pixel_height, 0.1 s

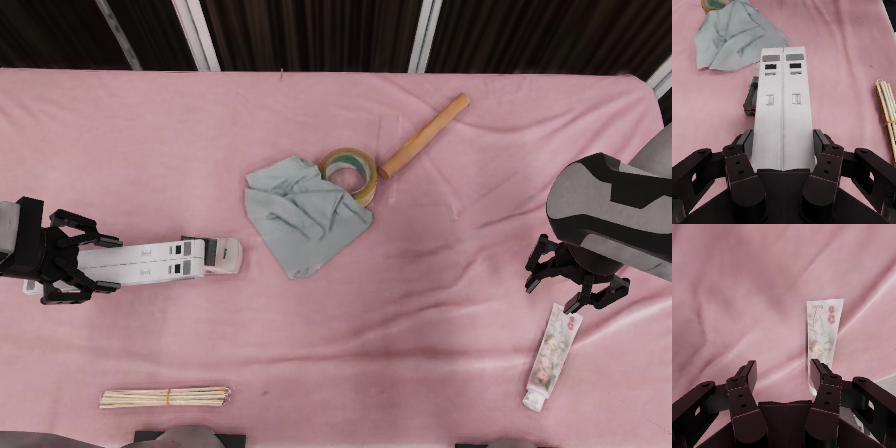R 339 766 179, -19 93 -31, 85 0 -53, 54. L -341 756 222, 66 75 7, 10 0 -99, 58. Camera 871, 1 93 36, 100 -1 0

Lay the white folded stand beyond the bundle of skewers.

R535260107505505497501 L135286110500511503460
